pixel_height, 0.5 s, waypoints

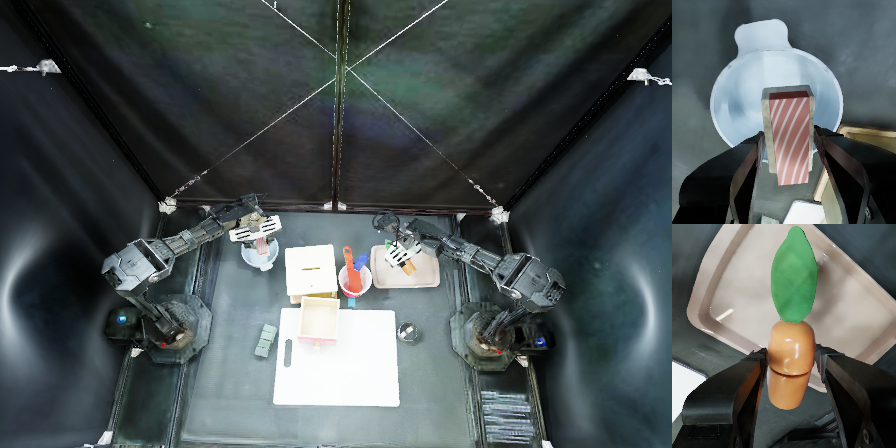R 239 1156 426, 1 100 -1, 77 0 64, 35. L -211 1152 471, 1 100 0, 95 -1 31, 36. Camera 1241, 2 90 43, 100 -2 0

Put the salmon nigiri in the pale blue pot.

R402259074501501500465 L259245087500499501464
